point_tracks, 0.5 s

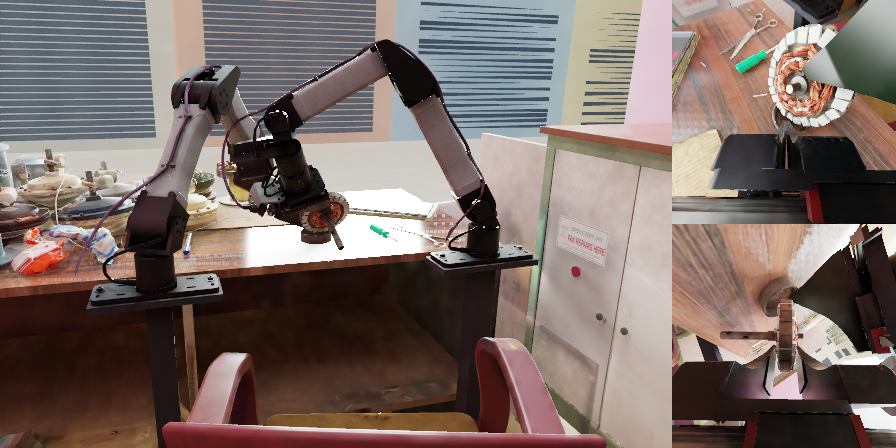R -31 -42 1177, 15 59 80, -35 -72 60, 30. L -65 -3 1244, 89 43 -16, -30 26 -92, 0. Camera 375, 1 -96 -27
0: (311.3, 167.7, 1.081)
1: (325.7, 212.7, 1.162)
2: (318.0, 196.6, 1.192)
10: (262.5, 200.9, 1.263)
11: (306.1, 224.0, 1.234)
12: (309.1, 221.7, 1.253)

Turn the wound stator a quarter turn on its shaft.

0: (310.7, 169.7, 1.080)
1: (318.3, 210.9, 1.169)
2: (315.4, 204.4, 1.181)
10: (260.4, 200.8, 1.263)
11: (302.5, 227.0, 1.236)
12: (305.6, 224.8, 1.254)
